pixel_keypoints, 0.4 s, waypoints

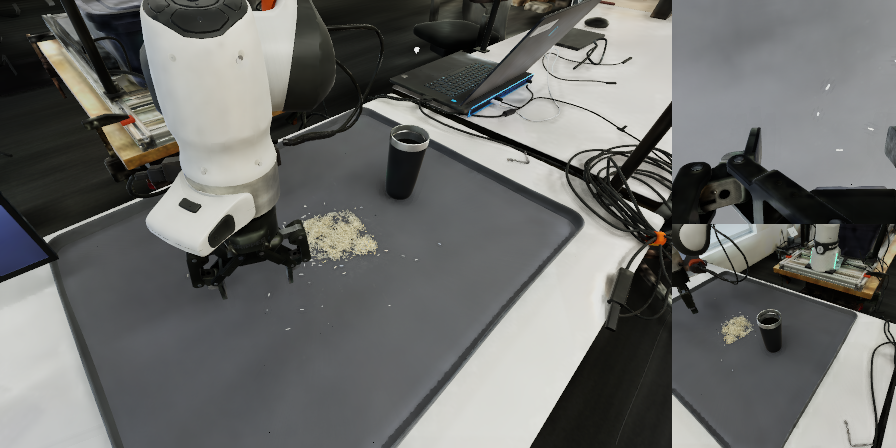R -112 89 467, -5 70 71, 95 -20 26, 88. Camera 463, 2 -69 -72

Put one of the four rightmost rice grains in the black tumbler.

R410509493387610498462579494
